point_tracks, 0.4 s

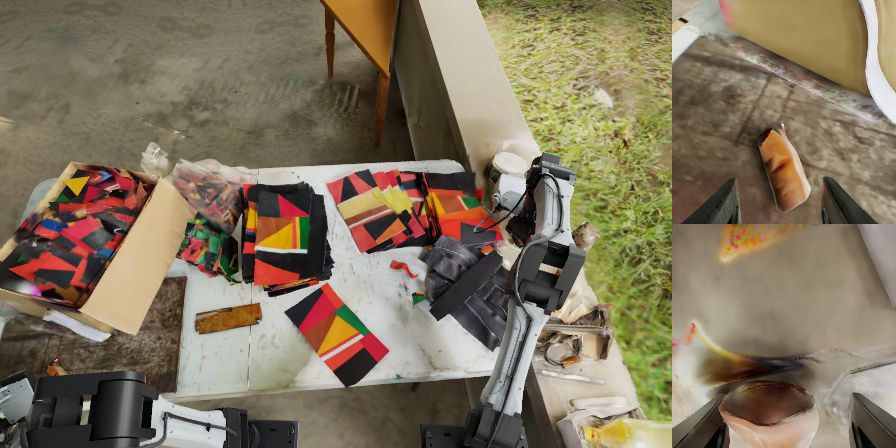R 487 31 1105, 20 53 82, 77 -60 20, 59. L -576 324 860, -36 -42 84, 91 -36 21, 40. Camera 970, 0 -56 -83
0: (535.4, 209.6, 1.006)
1: (516.4, 245.6, 1.097)
2: (537.6, 226.7, 1.113)
10: (31.6, 437.4, 0.759)
11: (61.2, 380.8, 0.866)
12: (29.3, 394.1, 0.853)

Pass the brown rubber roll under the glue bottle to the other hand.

0: (533.4, 212.1, 1.012)
1: (514.9, 248.3, 1.101)
2: (535.9, 229.3, 1.118)
10: (31.6, 436.9, 0.759)
11: (61.1, 379.4, 0.865)
12: (28.9, 392.3, 0.852)
